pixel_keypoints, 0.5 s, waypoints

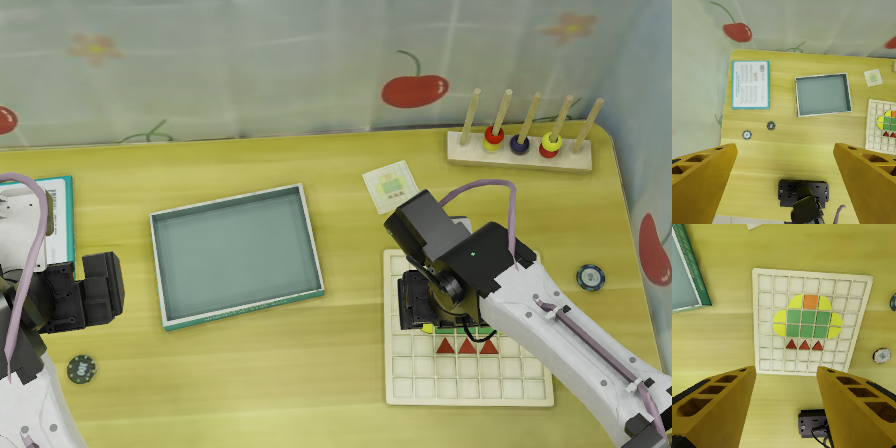R 132 102 1024, 1 24 97, 100 -6 0, 59. L -283 59 824, -6 -11 99, 99 -13 5, 94. Camera 1110, 0 -40 -92

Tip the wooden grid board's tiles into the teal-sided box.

R578618553544655544602653542 L165642470265578473148596473
